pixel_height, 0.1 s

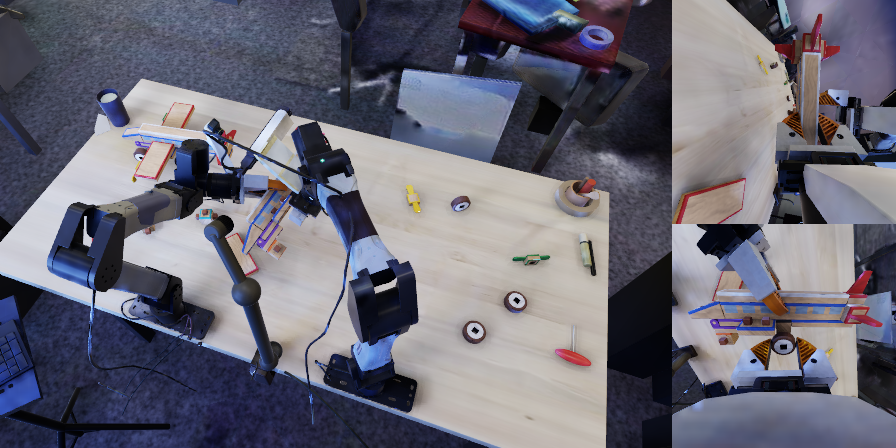R -54 823 578, -18 91 38, 51 -25 82, 51. L -129 835 618, 98 18 5, 18 -91 -38, 31. Camera 1037, 0 85 53, 100 0 0

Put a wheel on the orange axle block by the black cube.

R312206201501500503459 L280190220505507495469
